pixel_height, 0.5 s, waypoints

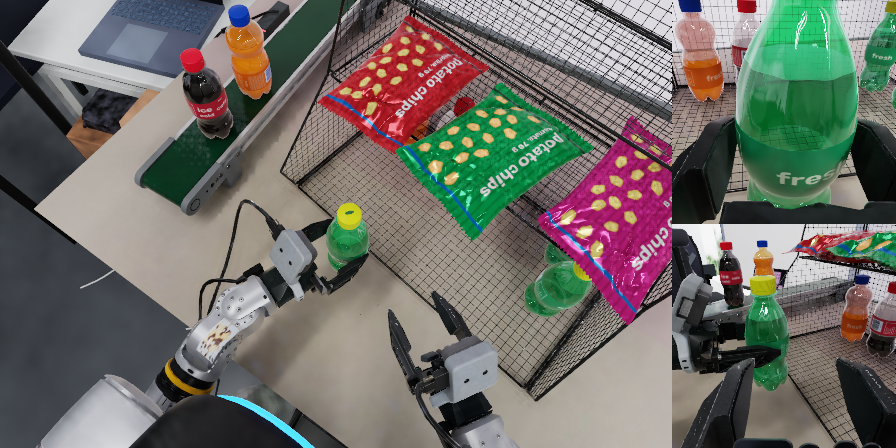R 92 509 139, -38 3 92, 92 3 38, 52. L 16 564 250, 81 4 58, 58 0 -81, 61. Camera 684, 0 90 44, 100 0 0

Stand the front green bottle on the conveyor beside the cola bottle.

R423320180505502499501 L304213144499471500459
